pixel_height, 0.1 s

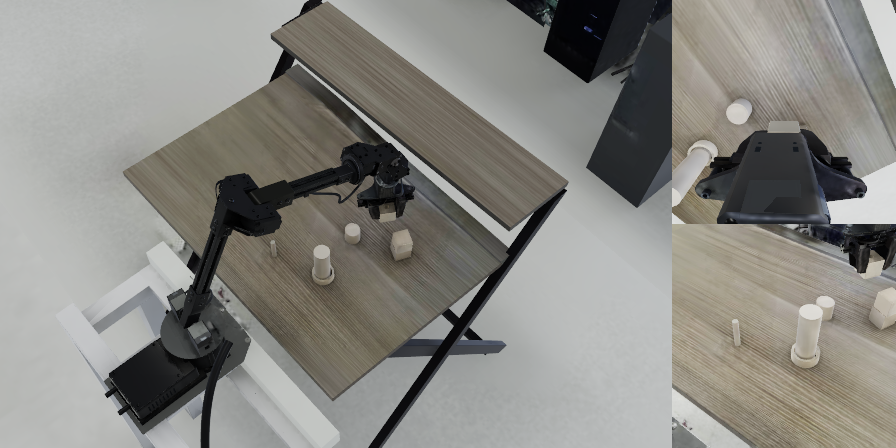R 84 1187 793, 3 100 0, 99 -3 15, 29. Camera 1283, -1 84 54, 100 1 0

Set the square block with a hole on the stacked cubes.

R395218096499494501471
